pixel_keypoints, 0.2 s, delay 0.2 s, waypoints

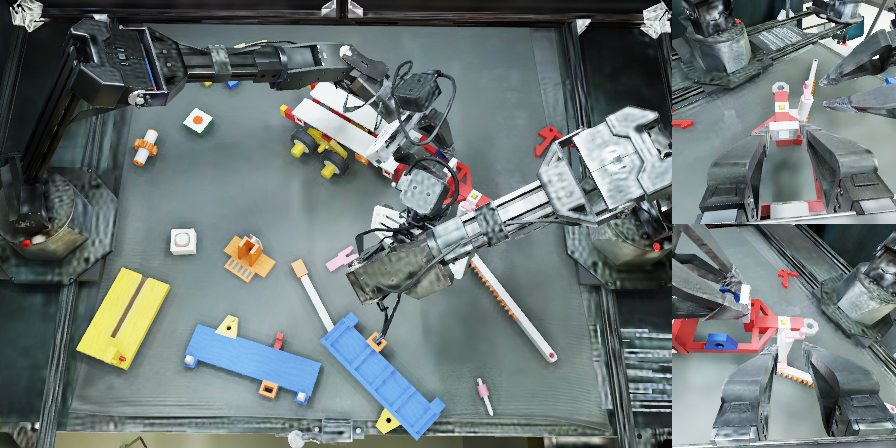R 174 -14 924, 63 -40 66, 77 45 -46, 22. L 166 -89 954, 73 66 17, -59 74 -32, 28. Camera 993, 0 -35 -93

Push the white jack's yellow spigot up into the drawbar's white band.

R574538500607477499629494501 L562337497612427511619413501
